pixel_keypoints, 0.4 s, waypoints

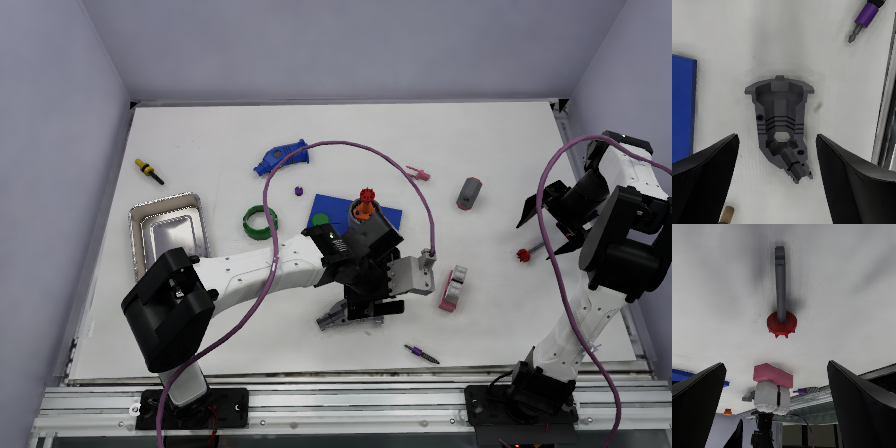R 427 29 1018, -19 55 81, 53 75 -39, 86. L 67 141 932, 48 41 78, 1 88 -47, 65. Camera 969, 1 -50 -87

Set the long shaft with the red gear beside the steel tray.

R737469503687491504724550500 L505581500535644499533577502
